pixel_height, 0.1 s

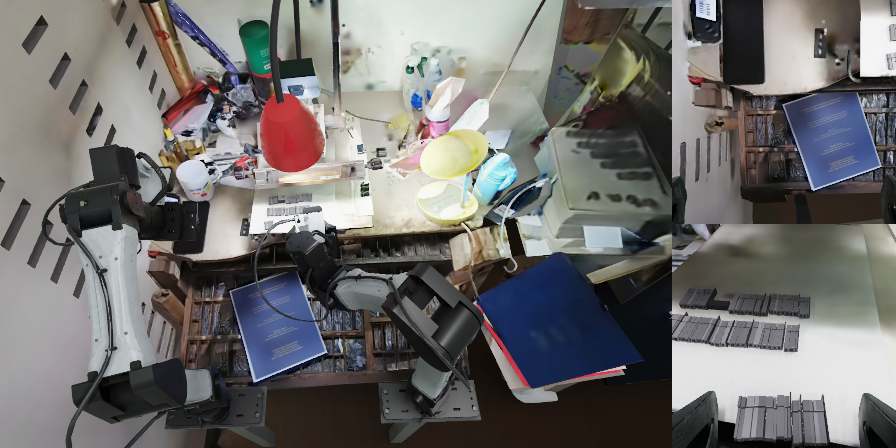R -81 819 519, -17 37 91, 98 0 18, 69. L -334 652 422, -3 89 46, 100 2 3, 98. Camera 850, -2 84 54, 100 2 0

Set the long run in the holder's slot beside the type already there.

R308229022500498503499
